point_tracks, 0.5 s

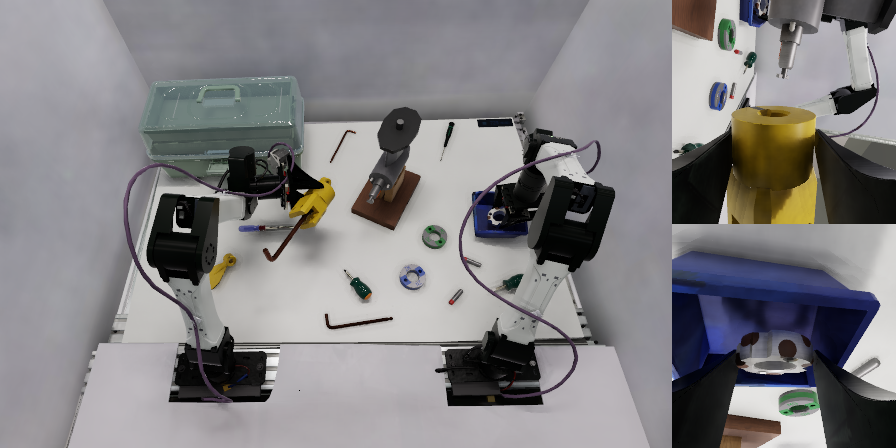R 435 -22 1037, 11 54 83, 4 84 -55, 58. L -43 -71 956, 97 -9 20, 10 -63 -77, 63. Camera 946, -2 -50 -87
0: (513.8, 187.6, 0.937)
1: (497.7, 203.7, 1.059)
2: (505.9, 228.3, 1.016)
10: (268.1, 198.5, 0.932)
11: (319.3, 182.5, 0.925)
12: (317.0, 205.9, 0.988)

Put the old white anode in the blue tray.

0: (510.9, 188.7, 0.954)
1: (497.2, 207.8, 1.067)
2: (501.5, 221.2, 1.046)
10: (268.1, 198.5, 0.932)
11: (318.7, 188.7, 0.940)
12: (317.6, 200.3, 0.972)
